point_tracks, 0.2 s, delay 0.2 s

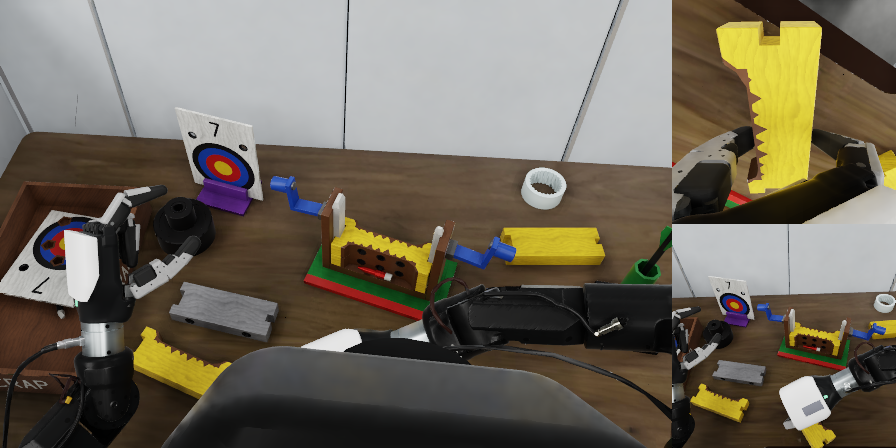R 5 222 788, -12 43 89, -90 32 -28, 43, tips -5 109 185, -5 171 180, -14 122 115, -33 124 111, -52 128 109. L -196 -6 735, 81 -53 26, -43 -83 -37, 61, tips 10 101 185, 8 180 179, 17 123 114, 36 124 110, 55 128 108. Camera 815, 0 -61 -79
0: (353.6, 377.9, 0.681)
1: (361.9, 387.4, 0.797)
2: (317.3, 407.3, 0.779)
3: (-0.005, 0.109, 0.185)
4: (-0.005, 0.171, 0.180)
5: (-0.014, 0.122, 0.115)
6: (-0.033, 0.124, 0.111)
7: (-0.052, 0.128, 0.109)
10: (80.3, 274.3, 0.704)
11: (154.2, 190.1, 0.720)
12: (189.5, 246.2, 0.750)
13: (0.010, 0.101, 0.185)
14: (0.008, 0.180, 0.179)
15: (0.017, 0.123, 0.114)
16: (0.036, 0.124, 0.110)
17: (0.055, 0.128, 0.108)

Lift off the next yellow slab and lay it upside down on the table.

0: (353.1, 389.4, 0.708)
1: (356.8, 399.7, 0.822)
2: (326.7, 414.5, 0.810)
10: (80.5, 274.3, 0.704)
11: (152.8, 187.8, 0.719)
12: (191.1, 248.6, 0.751)
13: (0.010, 0.101, 0.184)
